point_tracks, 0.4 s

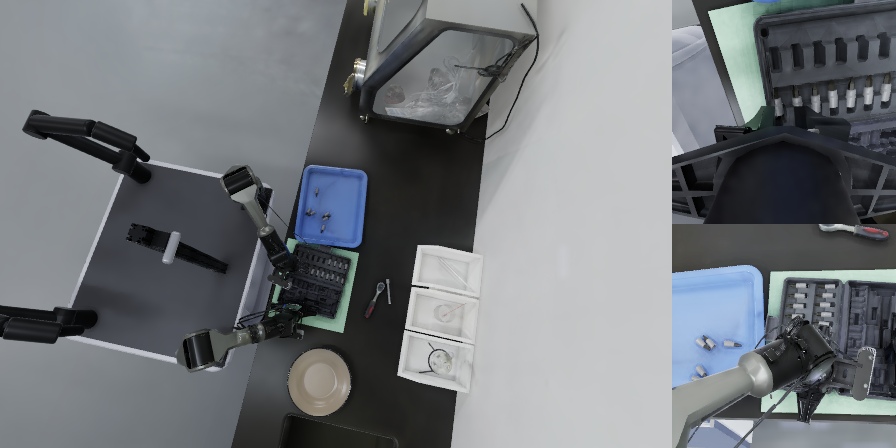R -142 295 1273, 9 -9 99, 99 14 -8, 0. L -166 156 1293, 7 27 96, 92 36 -17, 17. Camera 1337, 1 -26 -97
0: (291.0, 314.1, 1.153)
1: (295.6, 302.5, 1.273)
2: (300.8, 303.3, 1.272)
10: (285.7, 259.7, 1.177)
11: (296.7, 266.8, 1.289)
12: (288.0, 263.1, 1.296)

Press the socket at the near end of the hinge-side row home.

0: (291.1, 313.9, 1.163)
1: (295.0, 302.8, 1.283)
2: (300.2, 303.6, 1.282)
10: (283.6, 254.9, 1.187)
11: (300.5, 266.8, 1.285)
12: (293.1, 262.4, 1.301)
